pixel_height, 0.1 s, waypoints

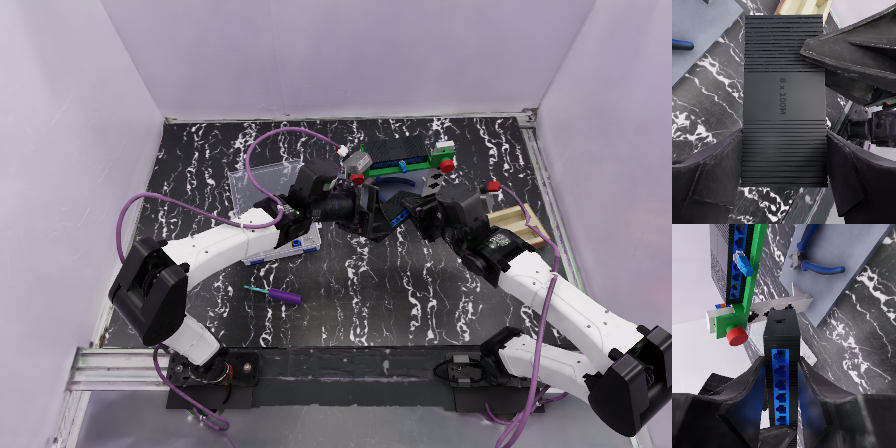R 145 735 477, -18 53 83, 38 82 -44, 27. L 72 748 449, 83 46 32, 55 -57 -61, 65. Camera 939, -2 86 51, 100 2 0

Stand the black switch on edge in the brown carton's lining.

R412207203500500500486 L378222191500500499484
